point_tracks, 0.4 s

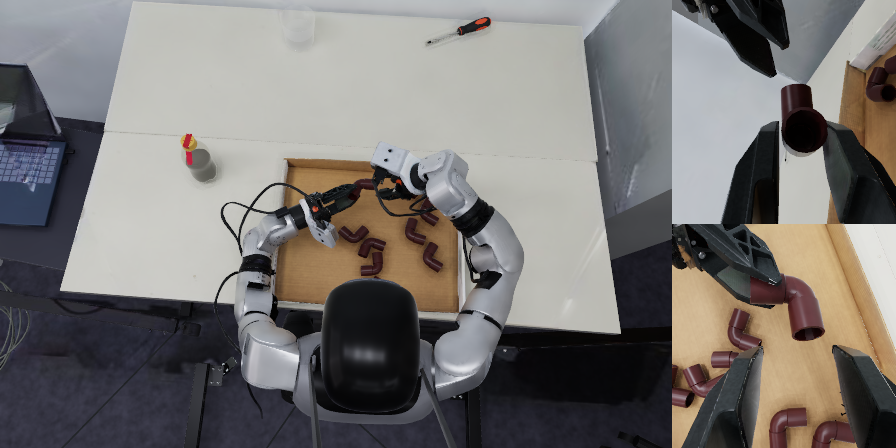R 93 -75 914, -53 9 84, 37 -87 32, 37. L 34 -62 948, 91 -40 7, 22 63 75, 22. Camera 1003, 2 -32 -95
0: (426.7, 174.5, 0.813)
1: (378.8, 197.7, 0.905)
2: (388.8, 173.0, 0.923)
10: (298.3, 217.0, 0.940)
11: (354.9, 200.0, 0.963)
12: (350.8, 186.0, 0.932)

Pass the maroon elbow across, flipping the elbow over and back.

0: (426.6, 174.6, 0.813)
1: (378.7, 198.0, 0.905)
2: (388.8, 173.0, 0.923)
10: (298.3, 219.8, 0.944)
11: (353.5, 200.9, 0.968)
12: (353.0, 194.4, 0.940)
